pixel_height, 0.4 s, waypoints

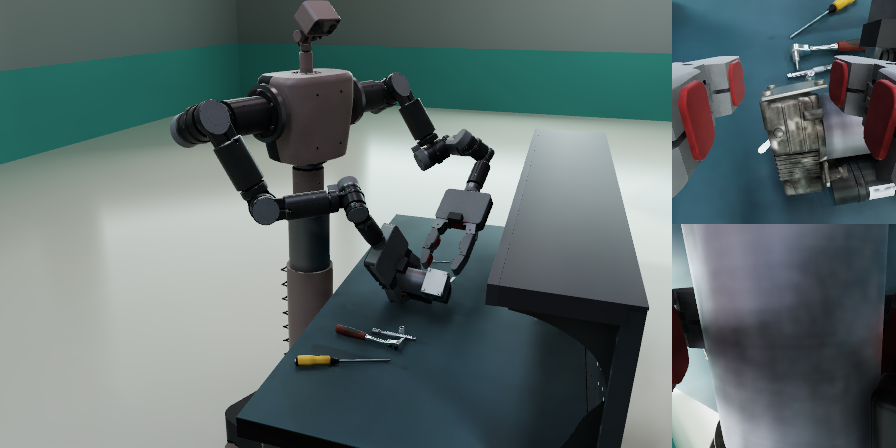R 232 827 1689, 42 76 49, -47 65 -60, 20. L 298 709 1585, -42 61 -67, -81 7 58, 77. Base. Camera 883, 0 34 94, 100 0 0

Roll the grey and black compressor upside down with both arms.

R394278085528513495482 L438251201474511497499 B500500500
